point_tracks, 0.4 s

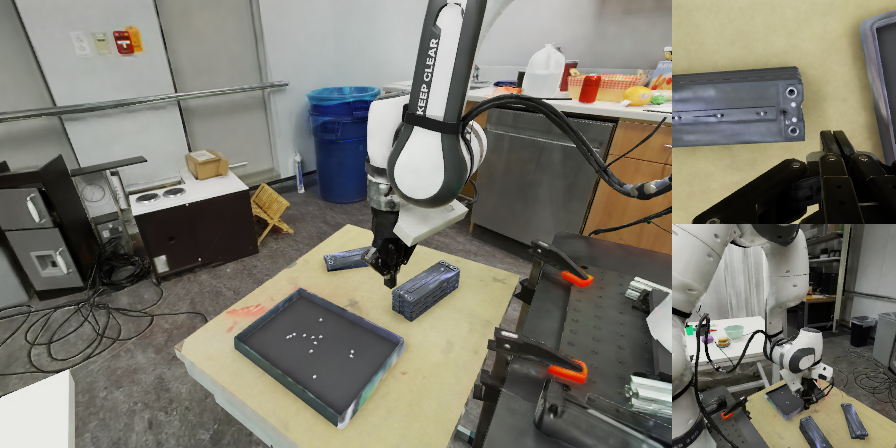R 106 111 682, 5 88 47, -80 31 -51, 5. Camera 398, -4 -88 -47
0: (391.8, 226.8, 0.626)
1: (394.7, 278.1, 0.688)
2: (385.5, 283.2, 0.676)

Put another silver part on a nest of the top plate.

0: (437.1, 209.5, 0.675)
1: (434.7, 259.5, 0.736)
2: (428.8, 263.1, 0.725)
